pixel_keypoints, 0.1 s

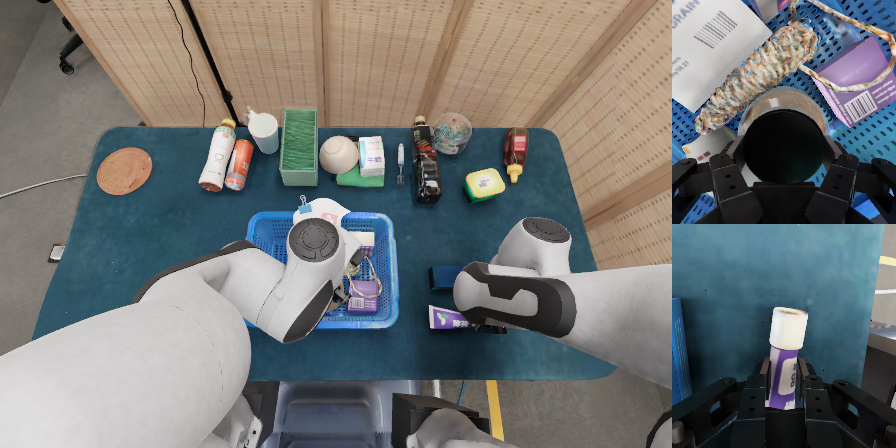R 338 226 773, 0 67 75, 0 75 -67, 22. L -28 146 750, 0 38 92, 78 58 -24, 64. Camera 839, 0 -38 -92

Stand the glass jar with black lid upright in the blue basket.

R661605500641636493644651508 L485577500496606505480585494
